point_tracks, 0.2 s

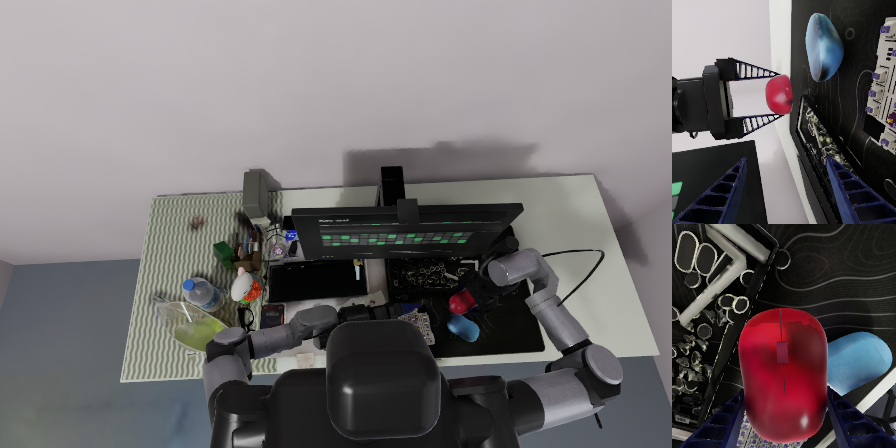R 401 239 1166, -10 44 89, 49 80 -34, 62. L 235 257 1131, 96 -7 27, -22 43 88, 65. Camera 1268, -2 -40 -92
0: (482.2, 289.7, 1.059)
1: (456.9, 289.2, 1.180)
2: (472.8, 312.3, 1.152)
10: (376.8, 314.3, 1.099)
11: (408.4, 312.1, 1.168)
12: (419.6, 305.7, 1.094)

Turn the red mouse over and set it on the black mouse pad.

0: (492.5, 286.9, 1.063)
1: (470.7, 292.2, 1.178)
2: (479.2, 303.4, 1.164)
10: (376.9, 314.3, 1.099)
11: (408.4, 312.2, 1.169)
12: (419.7, 305.8, 1.093)
